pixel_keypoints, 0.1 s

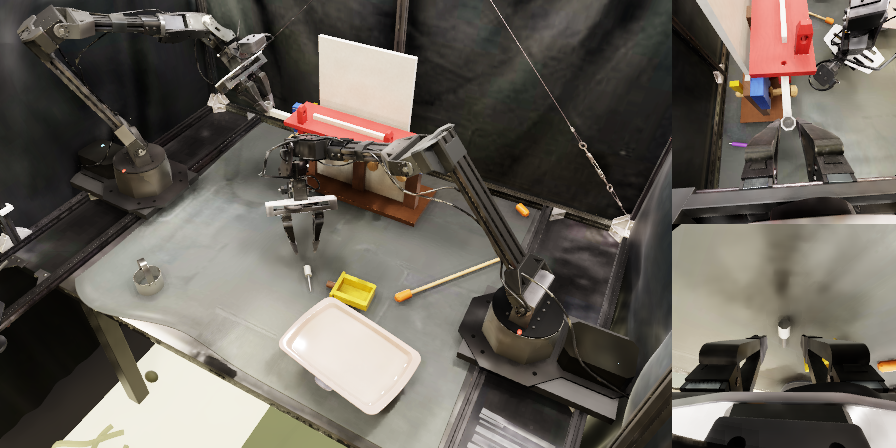R -66 53 1136, 7 98 21, 99 -10 13, 32. L -162 -277 1245, 62 75 24, -48 60 -64, 19. Camera 855, 0 -74 -68

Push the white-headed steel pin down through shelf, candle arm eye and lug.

R466463503458547502484542503 L398263500429328505434322495
